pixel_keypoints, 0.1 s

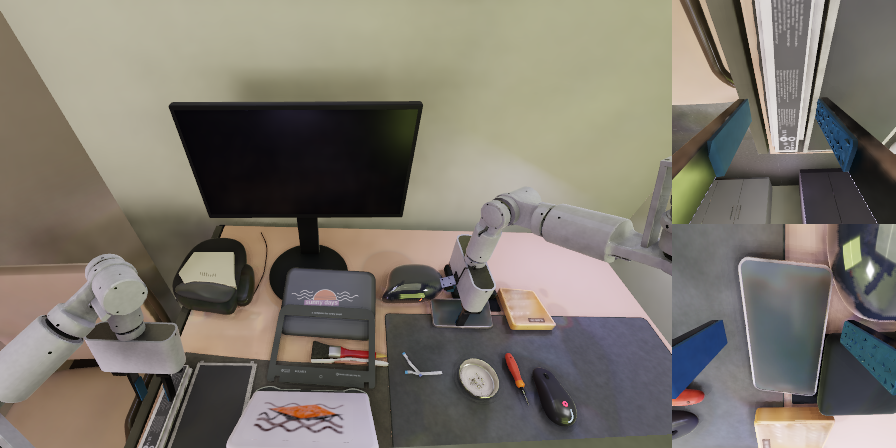R 315 212 843, 1 73 69, 2 -69 73, 93. L -380 358 676, -1 89 47, 100 2 -3, 54. Base. Camera 788, 0 -73 -68

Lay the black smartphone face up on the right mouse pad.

R630580507623652504611593510 L308668510342729510306727510 B500500500
